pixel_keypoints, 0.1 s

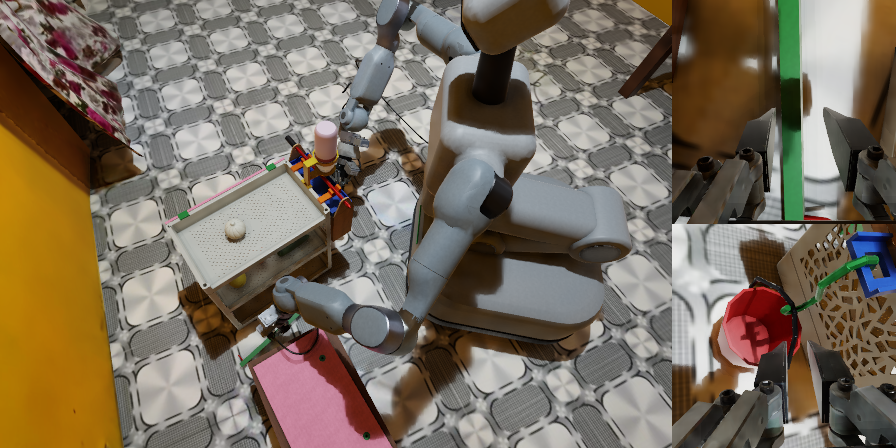R 1 -102 1429, -23 93 28, -81 -2 -58, 15. L -214 366 1292, -28 57 77, -69 -68 25, 31. Camera 1366, 0 -50 -87

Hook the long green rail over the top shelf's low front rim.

R507414500505460502495459498 L444644506434656505442670507
